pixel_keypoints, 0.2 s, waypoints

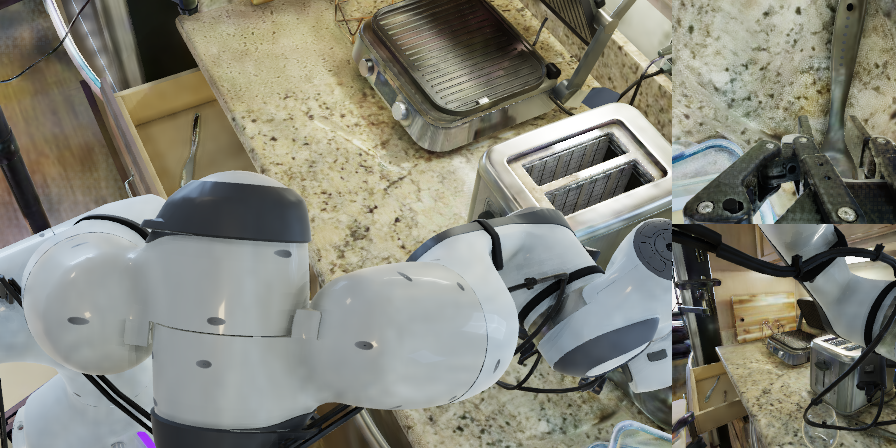R 339 181 1084, 7 46 89, 52 -78 36, 31. Camera 1052, 0 -60 -80

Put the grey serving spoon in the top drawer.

R795661509767727511784678509
